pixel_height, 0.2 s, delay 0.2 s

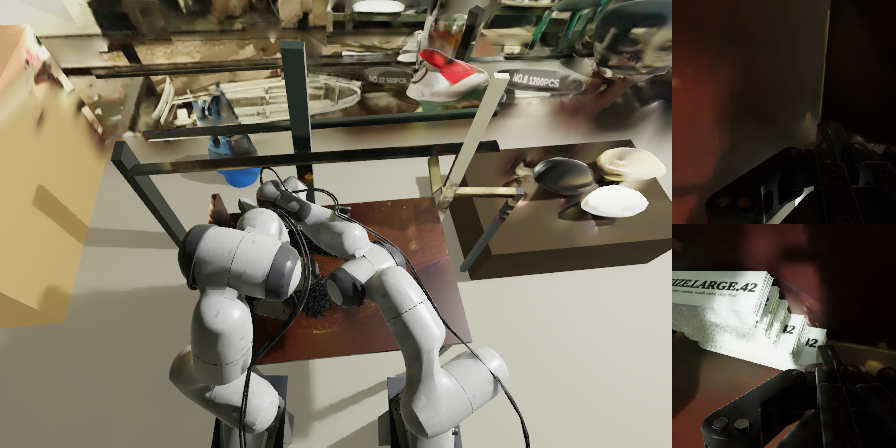R -356 1225 609, -70 51 -51, -44 26 86, 2. L -339 1220 428, -82 56 -7, -56 -83 -8, 7. Camera 1247, 1 86 51, 100 -1 0

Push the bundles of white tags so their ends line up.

R235248022501502502499 L232297022502500501501
